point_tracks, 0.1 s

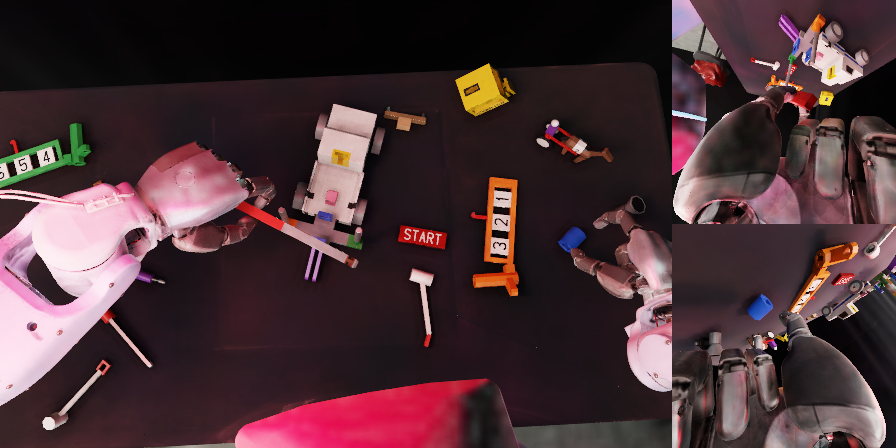R 393 28 902, -37 -18 91, -67 73 -13, 46, tips -56 -61 201, -52 -117 202, -28 -75 101, -8 -76 93, 11 -84 84. L -98 -14 731, 37 16 91, 44 -90 -2, 10, tips -44 86 191, -43 104 190, -28 79 97, -7 80 91, 12 87 82. Camera 946, 0 -20 -98
0: (659.5, 260.3, 0.792)
1: (604.6, 226.3, 0.906)
2: (577.9, 257.9, 0.897)
3: (-0.056, -0.061, 0.201)
4: (-0.052, -0.117, 0.202)
5: (-0.028, -0.075, 0.101)
6: (-0.008, -0.076, 0.093)
7: (0.011, -0.084, 0.084)
10: (201.2, 192.8, 0.621)
11: (262.6, 201.9, 0.730)
12: (251.8, 223.8, 0.731)
13: (-0.044, 0.086, 0.191)
14: (-0.043, 0.104, 0.190)
15: (-0.028, 0.079, 0.097)
16: (-0.007, 0.080, 0.091)
17: (0.012, 0.087, 0.082)

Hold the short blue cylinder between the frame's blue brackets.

0: (658.2, 260.8, 0.796)
1: (604.4, 226.2, 0.910)
2: (576.1, 257.8, 0.900)
10: (201.3, 192.5, 0.621)
11: (260.8, 205.5, 0.730)
12: (253.7, 219.9, 0.731)
13: (-0.044, 0.085, 0.191)
15: (-0.028, 0.079, 0.096)
